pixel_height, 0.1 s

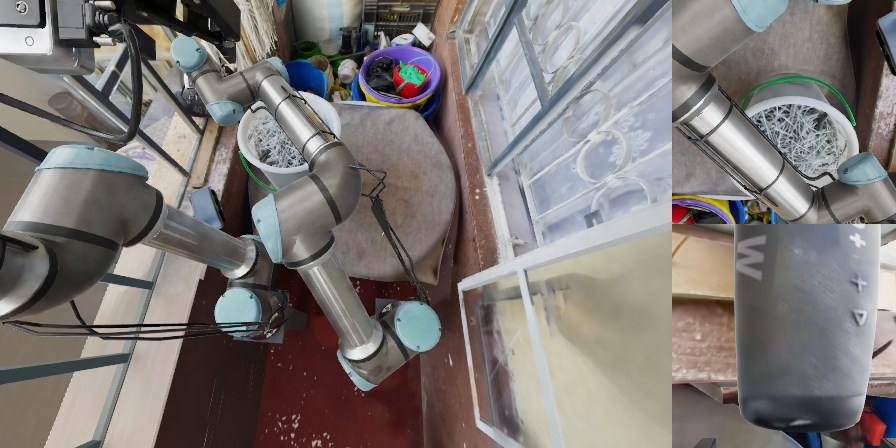R -366 656 733, -5 87 48, 4 -48 88, 87. L -168 192 292, 1 88 47, -100 -2 6, 88. Camera 907, -3 93 38, 100 3 0

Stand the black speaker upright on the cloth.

R237103240500501502499
